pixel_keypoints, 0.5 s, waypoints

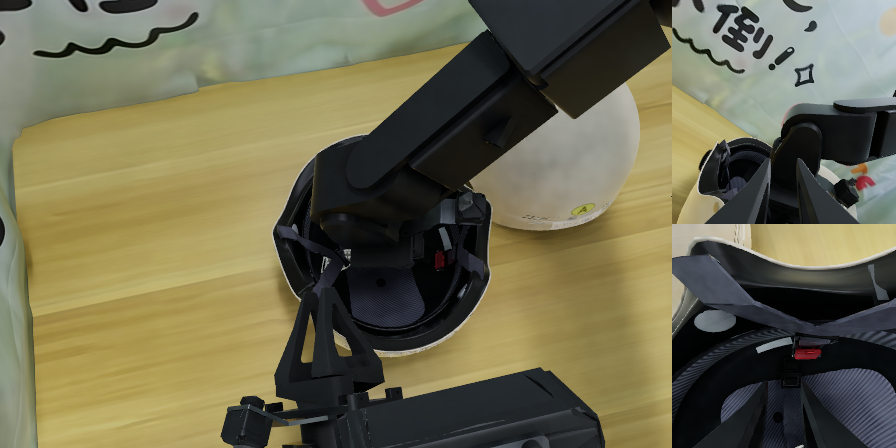R 89 19 668, 48 29 83, -7 95 -29, 25. L -13 69 505, -13 -96 26, 73 -27 -63, 19. Camera 726, 0 -31 -95

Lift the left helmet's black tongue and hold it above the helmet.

R535492509580509508579571506 L499843495494616499467628495
